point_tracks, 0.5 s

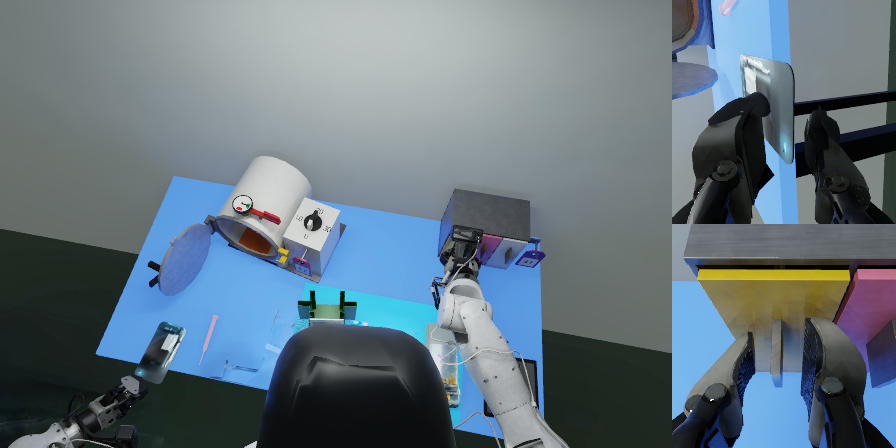R 315 55 1170, 18 -57 80, 98 17 -9, 28. L -465 389 1097, 64 -39 66, -14 79 60, 20. Camera 1167, 1 -48 -87
0: (461.8, 277.1, 1.074)
1: (450.3, 244.1, 1.172)
2: (469.4, 247.5, 1.168)
10: (91.2, 420.8, 1.018)
11: (142.2, 391.9, 1.109)
12: (140.2, 382.1, 1.085)

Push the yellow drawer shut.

0: (462.2, 291.9, 1.038)
1: (452.0, 257.1, 1.136)
2: (466.9, 259.5, 1.133)
10: (91.2, 420.8, 1.018)
11: (142.2, 391.9, 1.109)
12: (140.3, 382.2, 1.085)
